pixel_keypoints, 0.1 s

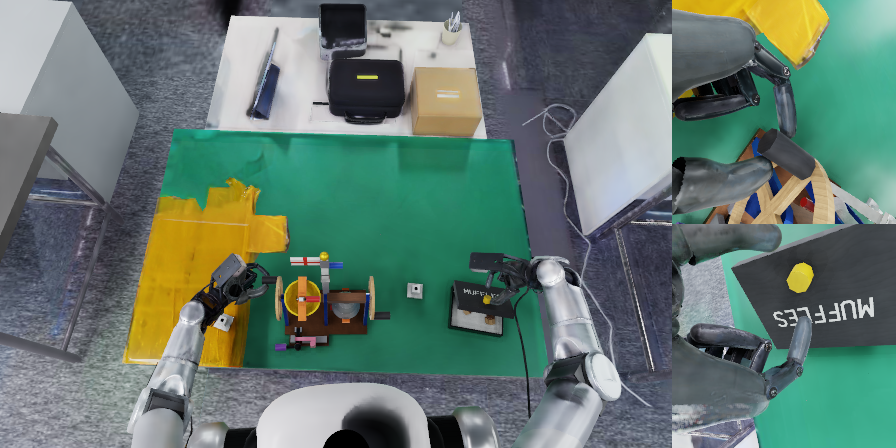R 418 181 1230, -32 80 50, 7 -51 86, 55, tips 82 124 76, 41 144 147, 26 99 68, 2 107 71, -20 113 68. L -186 152 1227, 98 10 19, 0 87 -49, 20, tips 48 -127 84, 7 -126 145, -8 -97 68, -29 -99 69, -49 -98 67. Camera 1326, 1 -41 -91

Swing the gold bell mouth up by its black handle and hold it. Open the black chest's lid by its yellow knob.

R680565471658624498653584491 L385579500430590504431579496t500500500i500500500
